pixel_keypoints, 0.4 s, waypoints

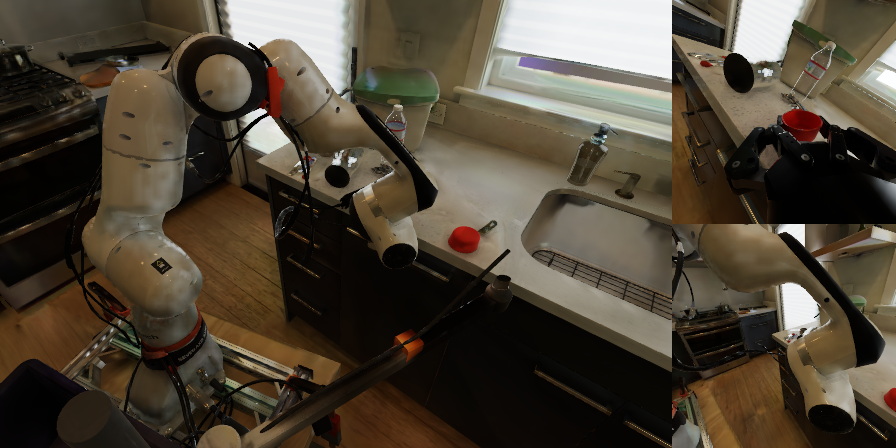R 144 -92 1041, 5 -46 89, 90 -37 -24, 59. Camera 651, 0 -76 -65

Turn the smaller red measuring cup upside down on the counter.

R552474487544451484556442491
